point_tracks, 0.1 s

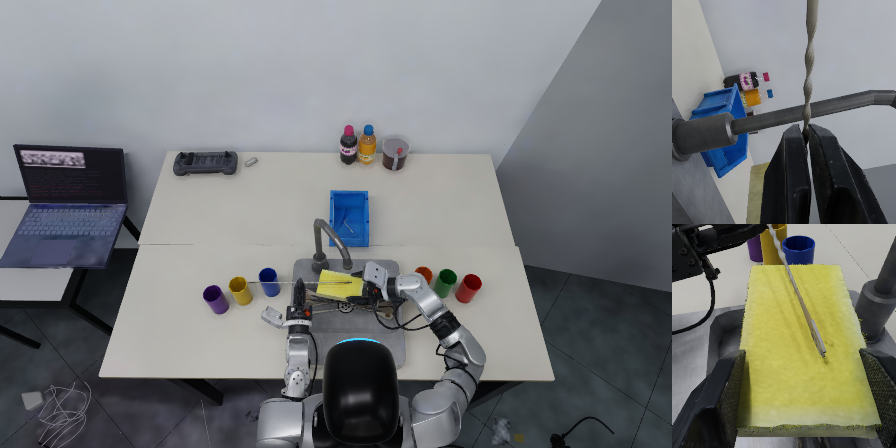R 35 163 1020, -90 8 43, 19 -82 55, 58. L -91 148 995, -2 -91 42, 15 -42 -89, 4. Camera 1086, -1 -54 -84
0: (394.7, 286.9, 0.968)
1: (347.1, 301.3, 0.998)
2: (352.2, 274.1, 1.041)
10: (298.8, 331.9, 0.944)
11: (300.0, 281.6, 0.984)
12: (299.3, 284.4, 1.005)

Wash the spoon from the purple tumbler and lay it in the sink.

0: (409.2, 286.0, 0.968)
1: (361.7, 296.1, 1.004)
2: (364.9, 276.7, 1.034)
10: (298.9, 332.0, 0.944)
11: (300.2, 282.0, 0.986)
12: (299.6, 284.3, 1.004)
